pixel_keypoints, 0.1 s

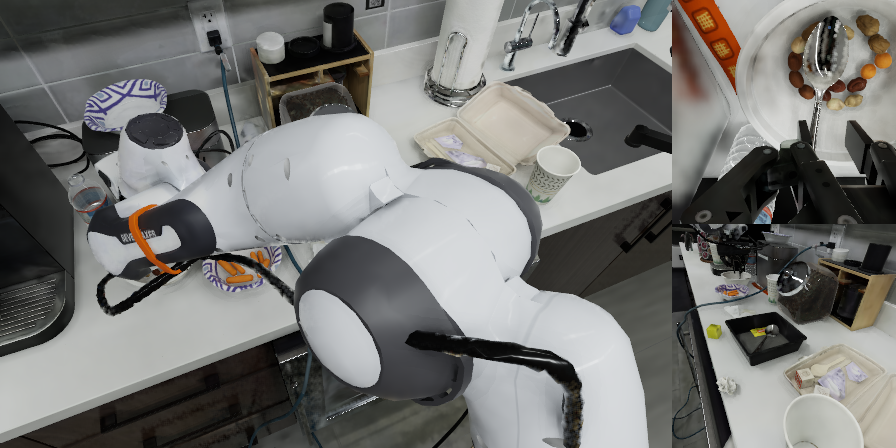R -366 37 825, -39 46 80, 10 88 -46, 32. Camera 759, 0 -60 -80

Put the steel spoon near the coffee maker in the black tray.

R312492526313512526309553524
